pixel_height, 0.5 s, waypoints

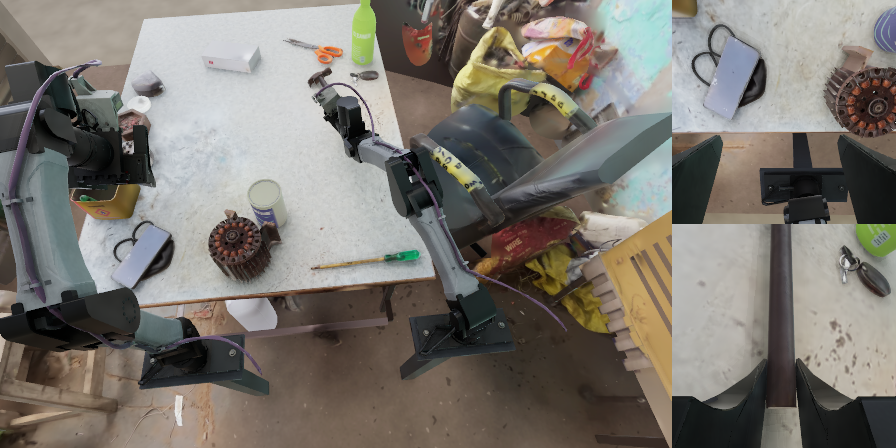R 10 825 860, -24 28 93, 79 -51 35, 20. L -403 539 396, -6 86 50, 100 3 7, 87. Camera 861, -1 87 49, 100 2 0

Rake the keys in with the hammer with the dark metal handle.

R343112048502500502480 L127181323500500500500
